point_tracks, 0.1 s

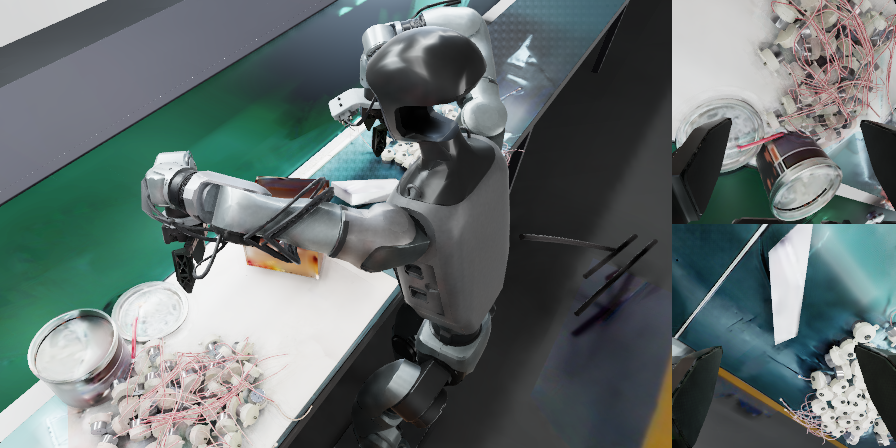R 78 -176 1058, 1 68 74, -14 -73 67, 81. L -228 78 818, 4 91 42, 7 42 -91, 81. Camera 833, 0 -67 -74
0: (376.9, 88.1, 0.969)
1: (378.7, 154.4, 1.024)
2: (369.5, 124.1, 1.092)
10: (181.1, 203.3, 0.768)
11: (187.5, 289.5, 0.773)
12: (198.9, 257.6, 0.864)

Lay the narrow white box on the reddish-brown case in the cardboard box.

0: (375.7, 93.8, 0.977)
1: (377.0, 157.7, 1.036)
2: (368.7, 129.8, 1.097)
10: (181.1, 203.3, 0.768)
11: (187.5, 289.6, 0.773)
12: (198.9, 257.6, 0.864)
